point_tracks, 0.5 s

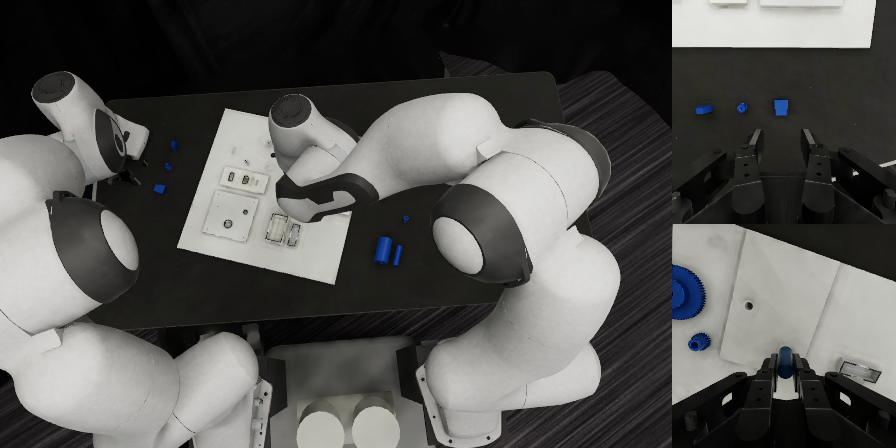R -76 -87 1098, 0 31 95, 7 95 -31, 14. L -448 -120 1068, 1 30 95, -23 93 -29, 38. Camera 1091, -1 -30 -95
0: (299.7, 164.2, 0.984)
1: (302.9, 179.7, 1.103)
2: (303.6, 193.4, 1.092)
10: (112.9, 146.5, 0.953)
11: (132.7, 182.5, 1.059)
12: (141.8, 159.6, 1.076)

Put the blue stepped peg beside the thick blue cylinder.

0: (333.4, 165.8, 0.942)
1: (333.9, 184.4, 1.060)
2: (334.5, 192.7, 1.053)
10: (112.9, 146.4, 0.953)
11: (132.7, 182.6, 1.059)
12: (141.8, 159.5, 1.076)
